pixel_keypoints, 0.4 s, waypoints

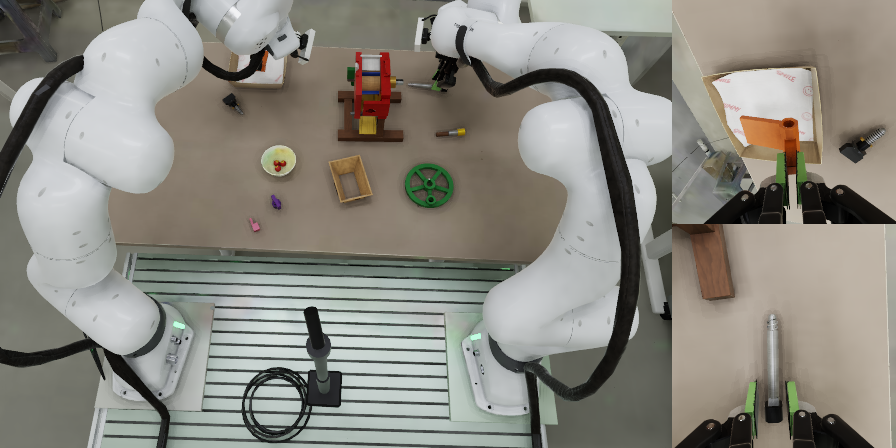R 263 -369 1290, -23 34 91, 14 -92 37, 27. L -199 -407 1225, -26 14 96, -10 98 -17, 12. Camera 1076, 1 -38 -92

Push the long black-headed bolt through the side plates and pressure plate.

R618250512597303512598285510 L426218500419260501421248499
